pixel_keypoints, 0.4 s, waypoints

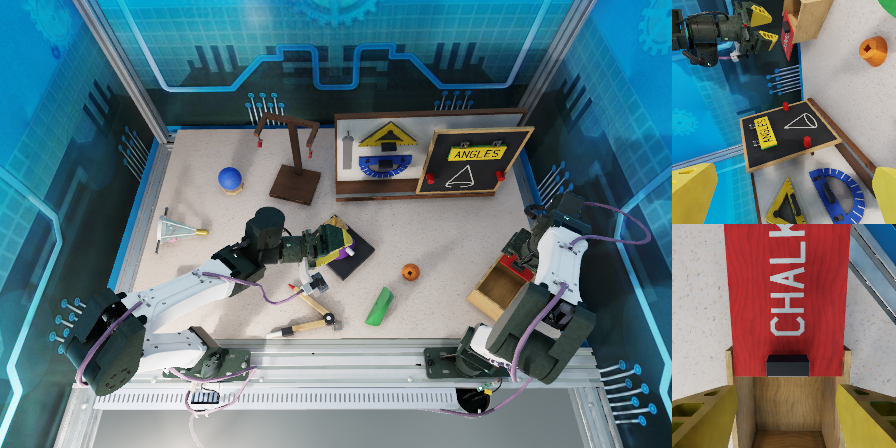R 453 88 911, 18 31 93, 74 58 -33, 54. L 9 52 831, 94 -2 35, -32 37 87, 86. Camera 961, -1 -50 -87

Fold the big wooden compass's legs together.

R703538484671542487703573484 L467559468491570508519527550
